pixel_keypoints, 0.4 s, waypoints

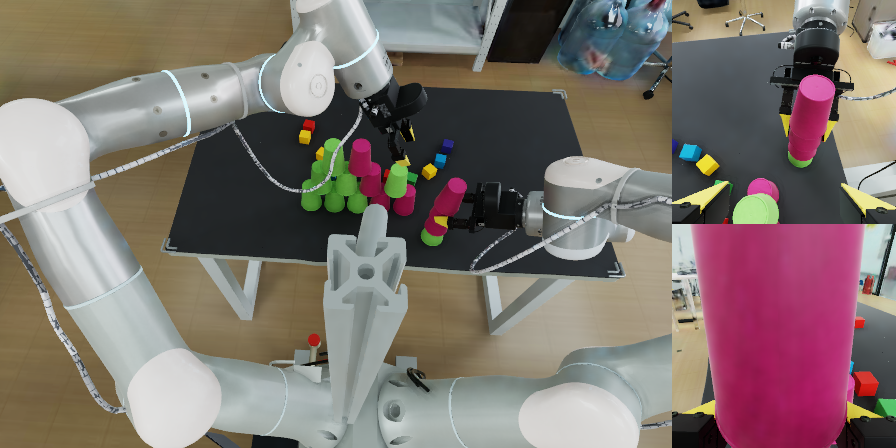R 259 -35 978, -89 -7 46, 31 -82 48, 54. L 154 -164 875, 52 56 64, -22 82 -53, 71. Camera 962, 0 -51 -86

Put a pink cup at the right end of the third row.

R657483500602495502608463498 L603375482621459484624406486
